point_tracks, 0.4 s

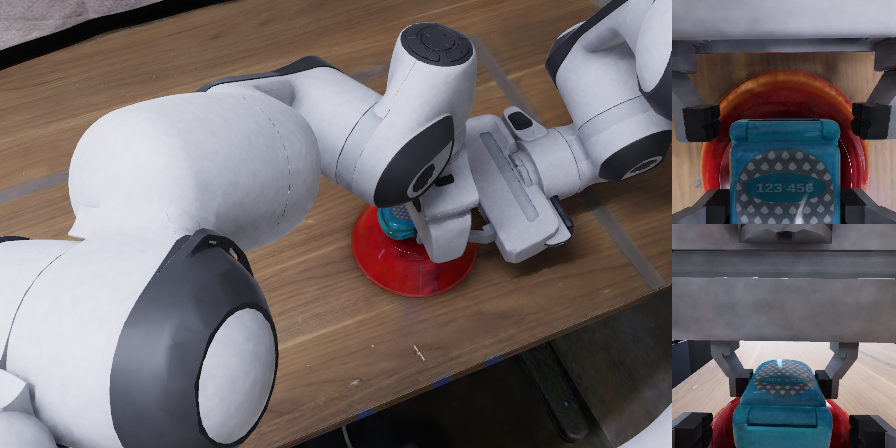R 139 -23 985, -93 36 -4, -33 -79 52, 77. L 94 -15 972, 0 55 84, 32 79 -52, 52. Camera 883, 0 -55 -84
0: (535.7, 171.6, 0.990)
1: (462.9, 237.0, 0.960)
2: (432.0, 176.4, 1.010)
10: (421.6, 151.3, 0.871)
11: (423.7, 235.5, 0.953)
12: (402.1, 189.5, 0.991)

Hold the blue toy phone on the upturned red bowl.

0: (536.2, 171.2, 0.990)
1: (463.2, 236.4, 0.961)
2: (432.5, 175.8, 1.011)
10: (422.4, 151.2, 0.873)
11: (424.2, 235.0, 0.955)
12: (403.2, 190.0, 0.991)
